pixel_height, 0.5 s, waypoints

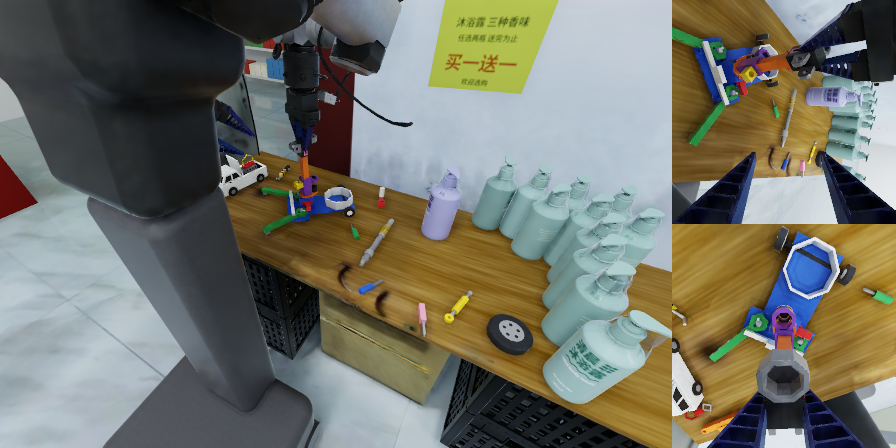R -90 363 781, 1 100 0, 61 -1 -79, 28. L -222 312 683, 79 58 20, 60 -80 -7, 59. Camera 585, 1 64 77, 100 -1 0

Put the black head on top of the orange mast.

R303147220500460500472 L246143273500500500501
